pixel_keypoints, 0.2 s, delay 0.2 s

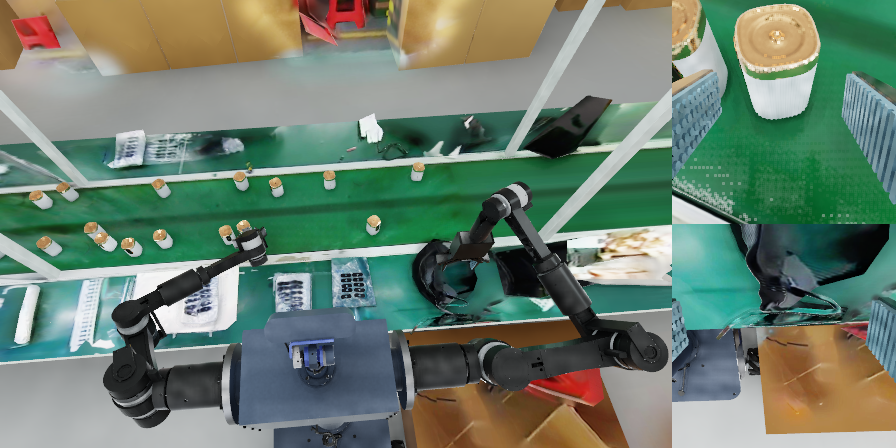R 381 137 1207, 2 50 87, 100 -5 1, 84. L -347 39 1509, -31 -21 93, 90 -39 21, 61. Camera 1398, -1 -50 -87

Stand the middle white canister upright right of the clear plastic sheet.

R630540500 L418523502423504503402522498
